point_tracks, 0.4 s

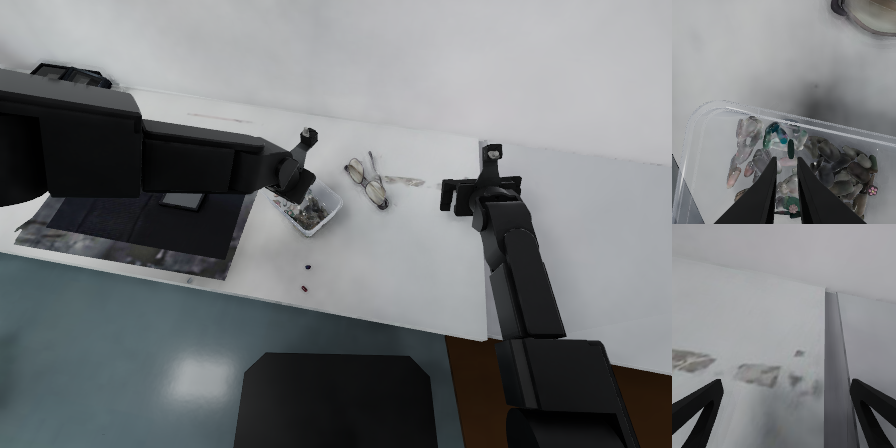R 289 -86 643, 9 -46 88, 99 -3 -12, 99. L -82 -71 652, 17 19 97, 85 47 -24, 16. Base. Camera 580, 2 -47 -88
0: (490.7, 207.0, 0.537)
1: (441.6, 185.3, 0.650)
2: (499.3, 182.8, 0.636)
10: (279.1, 171.5, 0.537)
11: (305.3, 195.0, 0.648)
12: (292.0, 187.7, 0.657)
base: (0.000, 0.000, 0.000)

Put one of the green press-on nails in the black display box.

10: (279.7, 173.7, 0.539)
11: (305.9, 197.1, 0.651)
12: (291.9, 189.5, 0.660)
